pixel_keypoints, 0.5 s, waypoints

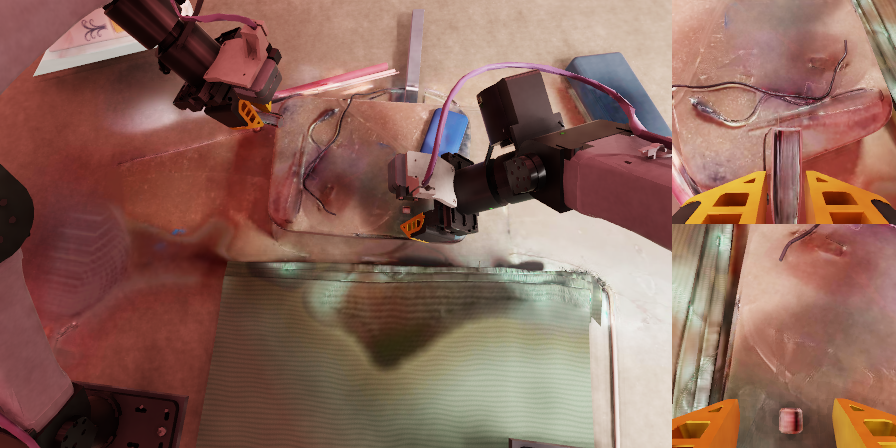R 100 -21 554, -66 20 72, 1 -96 28, 42. L -100 -144 519, 58 44 69, -39 89 -24, 15. Camera 552, -5 -26 -96

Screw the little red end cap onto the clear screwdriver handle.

R651444506572507507571449504 L346232499420345503427326496
